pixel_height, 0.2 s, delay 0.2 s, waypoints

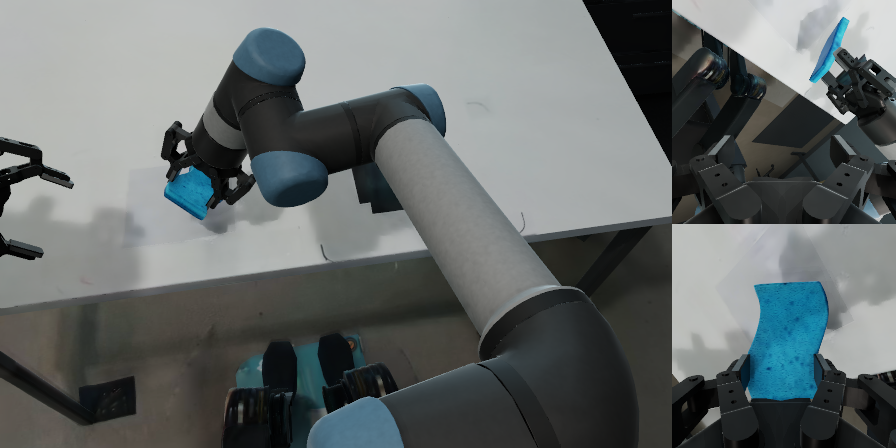R -209 746 512, -48 88 -2, 80 43 -41, 55. L -344 635 392, 75 66 3, 42 -52 74, 85. Camera 856, 0 86 52, 100 0 0

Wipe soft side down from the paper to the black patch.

R200137159447539555460 L116154181475437468500
